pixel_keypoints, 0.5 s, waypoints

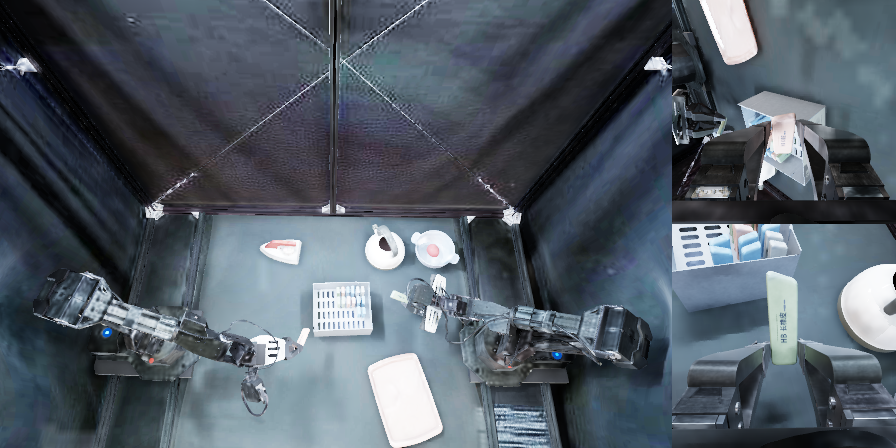R 199 212 1193, -66 1 75, 29 -92 26, 20. L -103 315 1060, 65 25 72, -76 21 61, 20. Camera 1252, 1 -44 -90

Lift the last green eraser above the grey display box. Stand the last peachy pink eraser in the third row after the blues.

R599613505556614476556603473 L430668494469679474473674487
